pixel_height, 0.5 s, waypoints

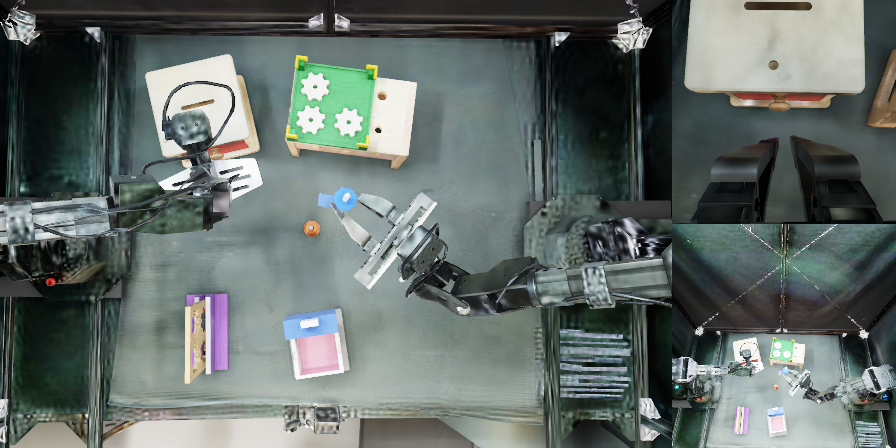R 22 644 69, -78 0 62, -62 0 -78, 17. L -184 783 130, -11 91 40, 97 0 25, 10. Camera 884, 2 100 6, 100 -2 0

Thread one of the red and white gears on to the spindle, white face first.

R366239270498487499483 L240170173473492483511
